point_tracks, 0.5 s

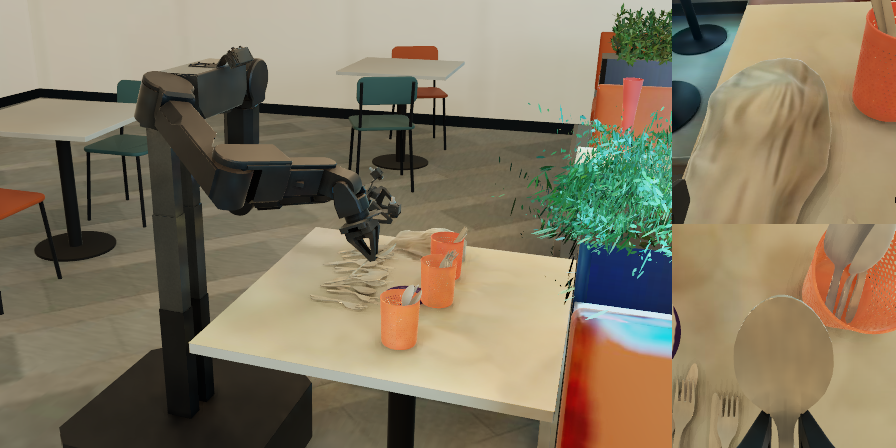R 82 71 1727, 35 92 17, -34 30 -89, 13. L 162 -29 2166, 88 45 -13, -31 35 -88, 99. Camera 833, 0 -94 -34
0: (353.6, 206.7, 1.706)
1: (374.1, 252.9, 1.742)
2: (369.9, 257.6, 1.712)
10: (355.4, 195.2, 2.182)
11: (387.4, 221.1, 2.114)
12: (397.5, 207.1, 2.219)

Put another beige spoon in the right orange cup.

0: (360.2, 201.3, 1.654)
1: (397.0, 241.6, 1.666)
2: (393.1, 245.8, 1.642)
